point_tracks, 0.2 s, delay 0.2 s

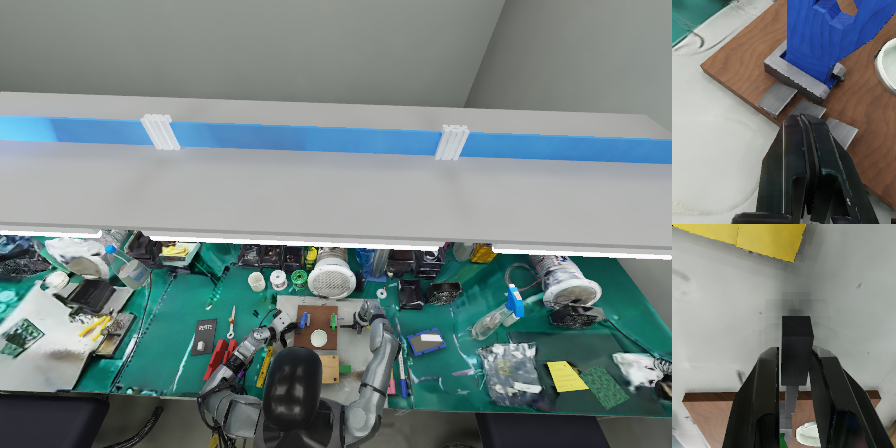R 79 398 1052, -23 64 73, -2 75 -66, 14. L -160 397 1054, 67 1 74, 57 64 -52, 0. Camera 1090, 2 -64 -76
0: (365.8, 314.0, 0.964)
1: (356.1, 321.8, 1.063)
2: (356.4, 330.5, 1.041)
10: (269.0, 334.6, 0.965)
11: (296.4, 327.7, 1.049)
12: (293.9, 323.4, 1.060)

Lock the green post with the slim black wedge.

0: (365.7, 312.1, 0.961)
1: (356.1, 321.2, 1.057)
2: (356.2, 326.3, 1.045)
10: (269.1, 334.7, 0.966)
11: (296.3, 328.5, 1.050)
12: (293.8, 324.2, 1.061)
